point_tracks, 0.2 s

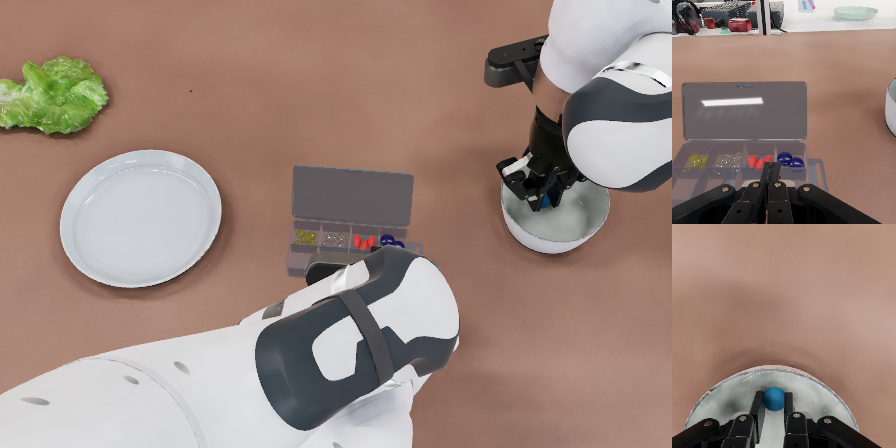R 242 -31 987, 2 51 86, 95 -29 15, 20. L 45 39 936, 9 -49 87, 100 7 -7, 1. Camera 854, -2 -52 -86
0: (565.8, 135.3, 0.884)
1: (528.4, 202.2, 0.984)
2: (559.6, 192.6, 0.990)
10: (370.2, 323.2, 0.832)
11: (386.3, 260.1, 0.935)
12: (366.9, 258.6, 0.937)

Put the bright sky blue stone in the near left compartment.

0: (571.4, 116.3, 0.854)
1: (540.4, 184.9, 0.956)
2: (556.5, 179.9, 0.959)
10: (370.5, 323.5, 0.832)
11: (385.9, 260.2, 0.935)
12: (367.8, 258.8, 0.936)
